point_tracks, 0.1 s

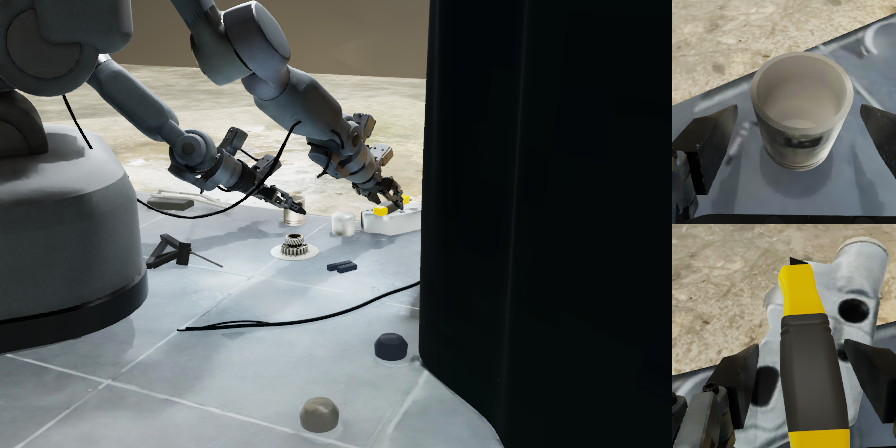R 121 -43 1533, 43 43 79, 82 19 -54, 57. L -96 -36 1586, 66 38 65, 61 25 -75, 77. Camera 530, 0 -95 -32
0: (369.1, 178.6, 1.438)
1: (375.5, 201.9, 1.554)
2: (405.2, 207.8, 1.512)
10: (256.1, 187.0, 1.507)
11: (306.3, 213.5, 1.549)
12: (282.7, 203.5, 1.622)

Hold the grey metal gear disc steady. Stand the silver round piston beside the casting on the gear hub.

0: (366.4, 172.2, 1.425)
1: (372.4, 195.8, 1.541)
2: (402.4, 201.5, 1.501)
10: (252.4, 181.5, 1.499)
11: (302.8, 209.0, 1.540)
12: (279.4, 198.9, 1.614)
